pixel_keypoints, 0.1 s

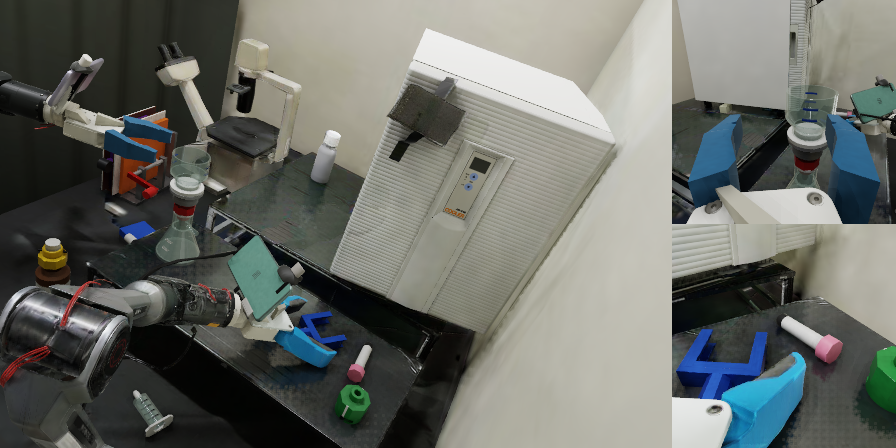R -44 191 865, 71 25 66, 43 59 -68, 97. L -332 -147 884, 95 28 17, 0 52 -85, 79. Camera 786, 29 -81 -51

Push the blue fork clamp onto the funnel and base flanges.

R426645515466622514492695511 L259353500314400497332368503
